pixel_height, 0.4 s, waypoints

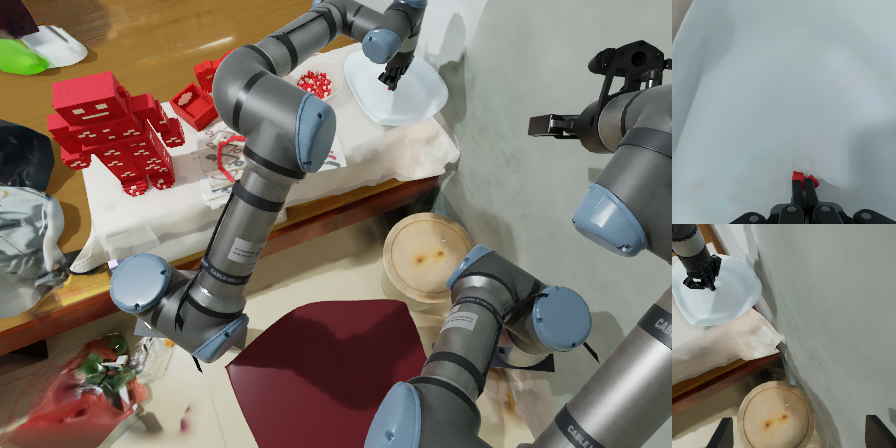R 382 605 403, 4 87 50, 100 1 -9, 88. L 179 1013 826, 0 100 0, 68 0 74, 4. Camera 1039, 2 93 37, 100 -2 0

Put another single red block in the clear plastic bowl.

L381054147496489530496
